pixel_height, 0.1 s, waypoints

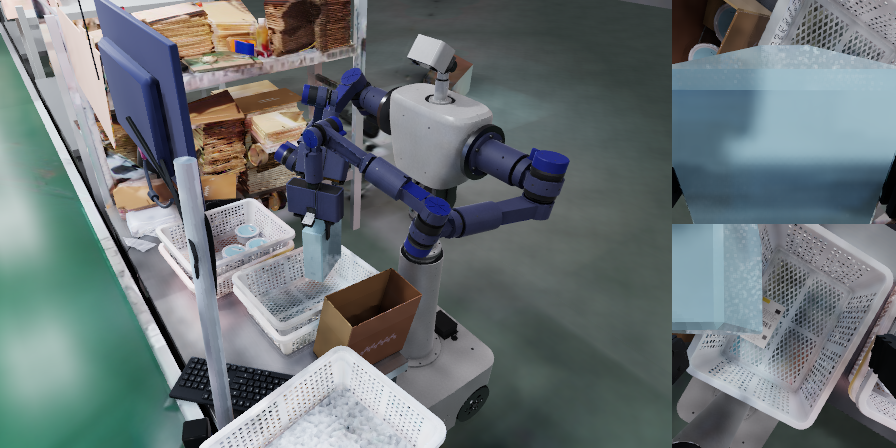R -57 763 1255, -18 91 -38, -91 -1 41, 82. L -54 795 1121, 1 100 1, -92 1 40, 60. Camera 1188, 0 56 83, 100 0 0

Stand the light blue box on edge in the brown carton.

R297194389494511505501 L345241408500541501459
